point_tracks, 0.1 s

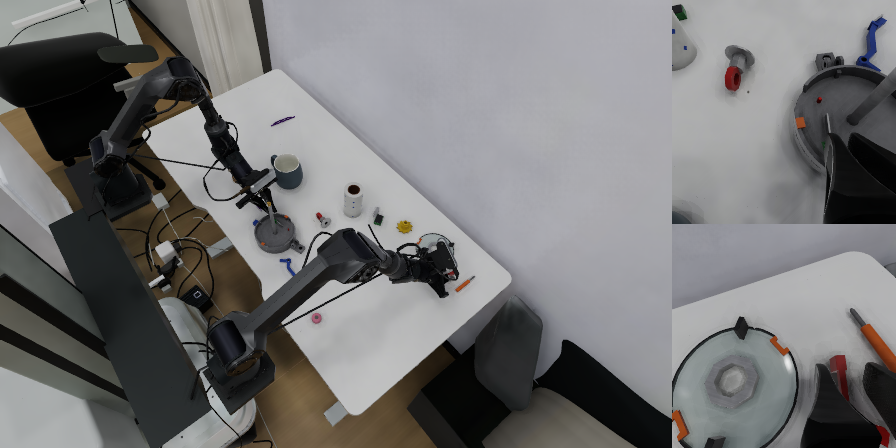R 313 138 1189, 72 13 69, 30 83 -47, 29. L -191 -39 1258, 55 79 27, -68 61 -41, 9. Camera 1095, 0 -55 -84
0: (423.0, 271.1, 1.106)
1: (443.9, 265.5, 1.200)
2: (451.4, 281.1, 1.177)
10: (246.8, 177.8, 1.225)
11: (267.8, 213.9, 1.252)
12: (275.0, 208.0, 1.264)

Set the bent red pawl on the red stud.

0: (422.4, 271.9, 1.108)
1: (442.8, 266.7, 1.203)
2: (450.2, 282.3, 1.180)
10: (246.8, 177.8, 1.225)
11: (267.8, 213.9, 1.251)
12: (275.0, 208.0, 1.263)
